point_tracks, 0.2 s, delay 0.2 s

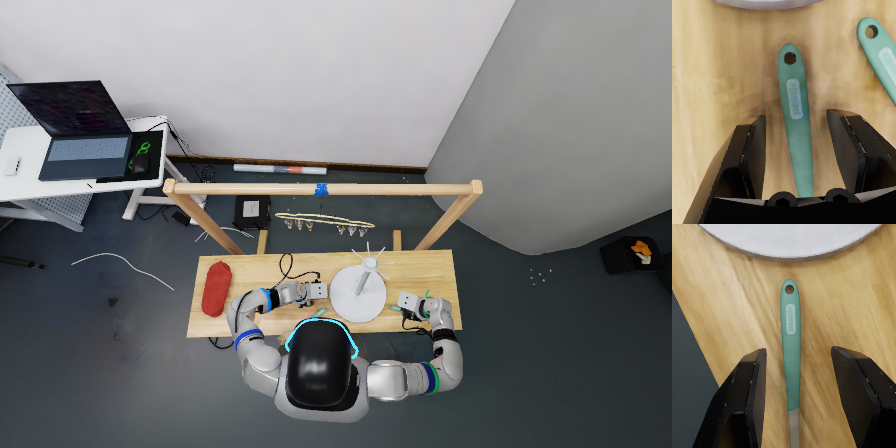R 241 291 1078, -40 21 89, 35 -87 35, 39. L -87 265 1129, 31 33 89, 10 92 -37, 38. Camera 1161, 1 -37 -93
0: (429.2, 309.8, 0.971)
1: (403.7, 316.8, 1.067)
2: (408.3, 300.3, 1.088)
10: (298.0, 293.1, 1.021)
11: (312.4, 305.6, 1.118)
12: (311.3, 289.3, 1.139)

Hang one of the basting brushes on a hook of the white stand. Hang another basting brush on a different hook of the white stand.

10: (298.1, 292.5, 1.012)
11: (312.9, 305.2, 1.108)
12: (311.8, 288.4, 1.129)
